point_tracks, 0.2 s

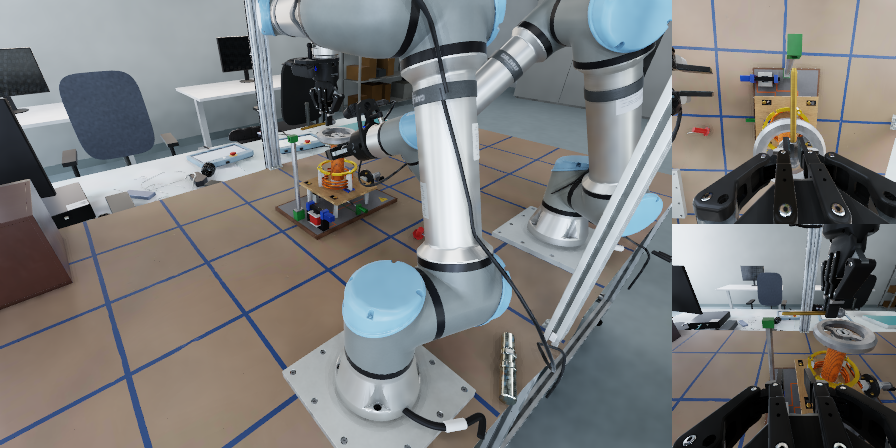R -4 -192 883, -56 -3 83, 77 -37 51, 29. L -27 -310 990, 1 84 54, -66 -40 64, 14. Camera 579, -1 -84 -54
0: (362.6, 145.0, 0.784)
1: (327.2, 154.9, 0.871)
2: (341.4, 150.1, 0.896)
10: (325.9, 77.7, 0.925)
11: (323.5, 119.8, 1.000)
12: (330.7, 122.0, 0.979)

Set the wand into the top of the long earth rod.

0: (362.8, 144.9, 0.784)
1: (327.5, 154.6, 0.871)
2: (341.6, 149.9, 0.896)
10: (326.1, 83.8, 0.933)
11: (324.9, 125.7, 1.003)
12: (329.1, 127.1, 0.990)
